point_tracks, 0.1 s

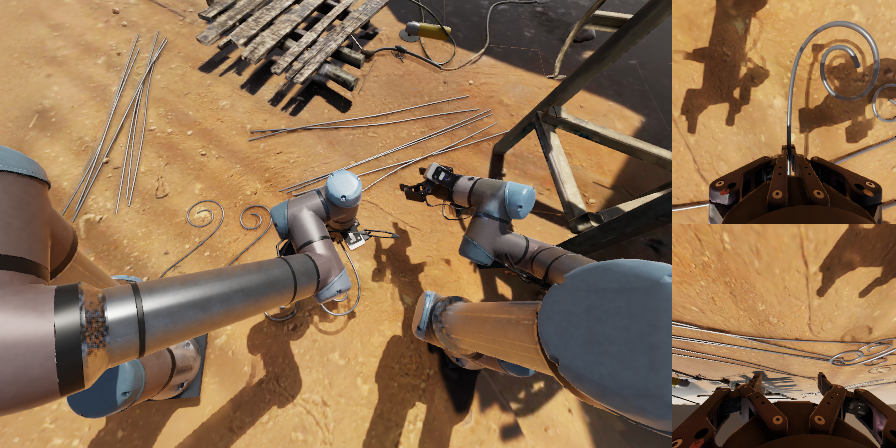R 235 -144 747, -53 -32 79, -76 60 -26, 87. L 7 47 757, -3 39 92, -88 43 -21, 8. Camera 788, 3 -38 -92
0: (443.5, 186.0, 0.653)
1: (421.2, 169.7, 0.762)
2: (398.4, 188.1, 0.733)
10: (339.9, 224.3, 0.646)
11: (334.4, 240.7, 0.754)
12: (342.0, 236.9, 0.760)

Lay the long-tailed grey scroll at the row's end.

0: (445.3, 184.9, 0.653)
1: (423.7, 168.5, 0.762)
2: (400.2, 186.3, 0.734)
10: (342.9, 250.9, 0.648)
11: (337.8, 262.7, 0.757)
12: (343.6, 260.4, 0.761)
